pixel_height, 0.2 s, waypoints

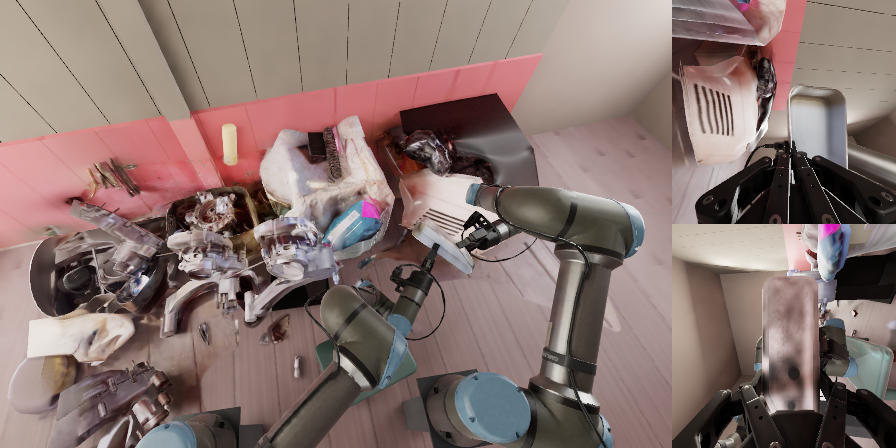R 385 940 474, -89 -10 -44, -10 99 -4, 78. L 344 978 513, 48 -12 87, -10 -99 -9, 3. Camera 1387, 0 85 53, 100 0 0

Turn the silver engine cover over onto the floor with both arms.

R453252447500500500460 L436247412499500501497
